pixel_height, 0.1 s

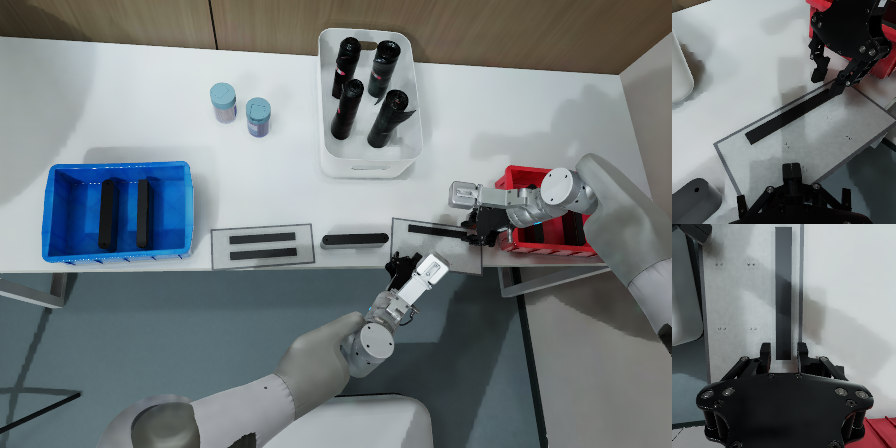R 408 840 263, -26 97 2, 9 0 100, 25. L 293 849 200, 52 47 72, 81 0 -59, 0. Camera 875, 14 94 30, 99 -15 0

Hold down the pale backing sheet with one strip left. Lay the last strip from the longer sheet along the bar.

R465234020500500500499 L414261014500500500500
